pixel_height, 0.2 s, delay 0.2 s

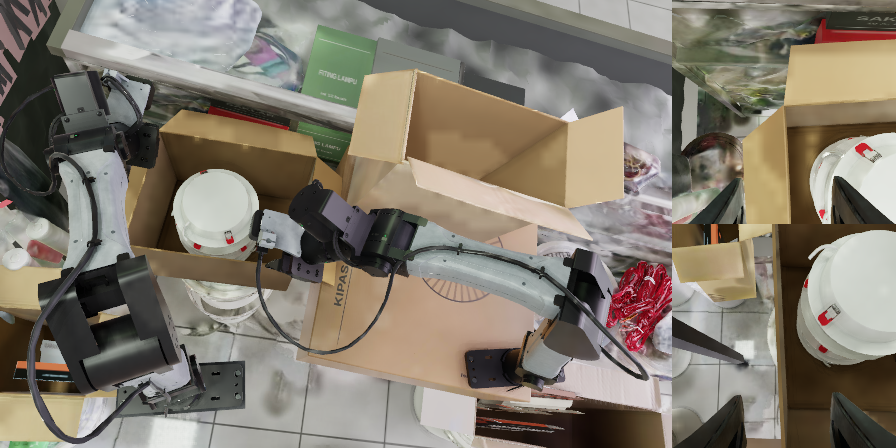R 37 775 212, -59 80 7, 11 -1 99, 43. L -200 768 404, 8 81 57, 99 0 -14, 43. Camera 892, 17 93 32, 98 -18 0

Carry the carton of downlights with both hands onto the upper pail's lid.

done
